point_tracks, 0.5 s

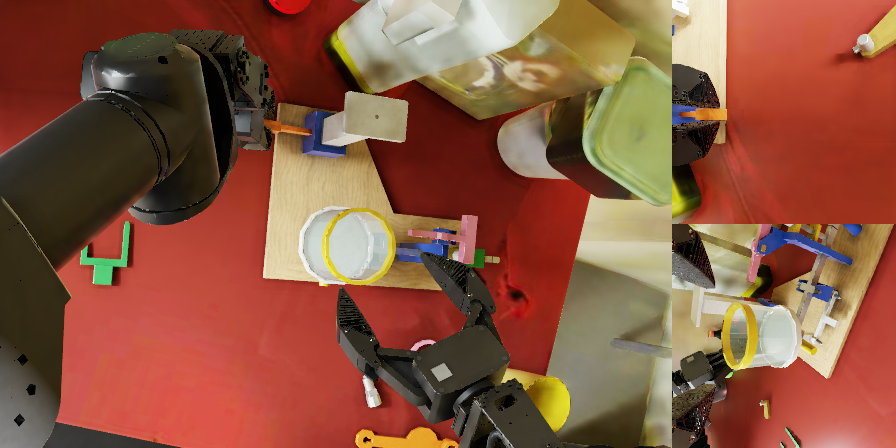R 43 43 741, -48 -66 57, -88 34 -34, 92. L -82 -116 864, 14 6 99, 9 -99 5, 11. Camera 868, 37 -1 -93
0: (445.9, 358.5, 0.672)
1: (424.9, 247.7, 0.760)
2: (329.8, 287.5, 0.722)
10: (238.5, 102.7, 0.746)
11: (267.8, 112.1, 0.865)
12: (265.3, 138.4, 0.864)

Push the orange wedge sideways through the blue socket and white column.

0: (446.0, 358.5, 0.672)
1: (425.0, 247.6, 0.760)
2: (329.6, 287.6, 0.721)
10: (244.6, 103.5, 0.748)
11: (272.8, 117.3, 0.867)
12: (271.2, 134.1, 0.866)
